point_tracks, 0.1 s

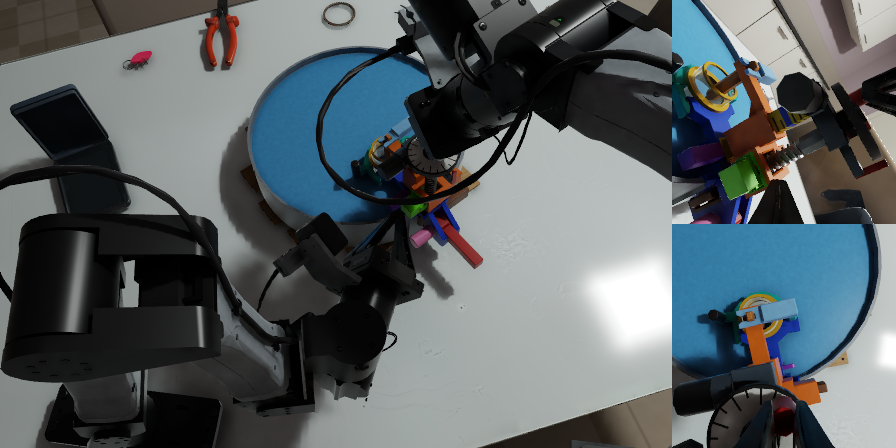R 109 -105 643, -15 3 99, 89 -43 15, 12. L 65 -1 675, 32 -83 46, 46 -29 -84, 0. Camera 737, -7 -47 -88
0: (482.5, 98.7, 0.524)
1: (425.9, 131.7, 0.640)
2: (451.7, 119.7, 0.645)
10: (362.0, 319.8, 0.619)
11: (399.3, 220.7, 0.667)
12: (389.6, 225.9, 0.683)

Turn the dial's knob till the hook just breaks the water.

0: (479.9, 96.4, 0.526)
1: (425.3, 128.4, 0.642)
2: (446.6, 118.6, 0.646)
10: (362.0, 319.8, 0.619)
11: (399.3, 220.6, 0.667)
12: (389.6, 225.9, 0.683)
